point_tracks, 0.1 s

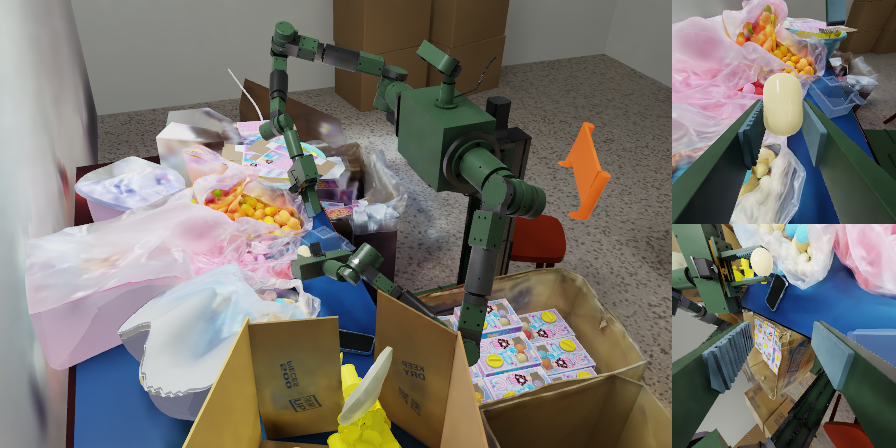R -66 -39 1871, 29 95 -13, -29 22 93, 54. L -84 95 1794, -42 -11 90, 90 -19 39, 31. Camera 1286, 0 -83 -56
0: (302.0, 172.7, 1.886)
1: (316.9, 207.7, 1.836)
2: (310.4, 213.6, 1.905)
10: (323.2, 264.8, 1.685)
11: (314.5, 255.7, 1.804)
12: (297.9, 259.5, 1.783)

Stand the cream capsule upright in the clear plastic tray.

0: (302.0, 172.6, 1.886)
1: (316.8, 207.7, 1.837)
2: (310.4, 213.5, 1.904)
10: (336.7, 259.1, 1.722)
11: (325.7, 244.8, 1.834)
12: (313.1, 248.1, 1.819)
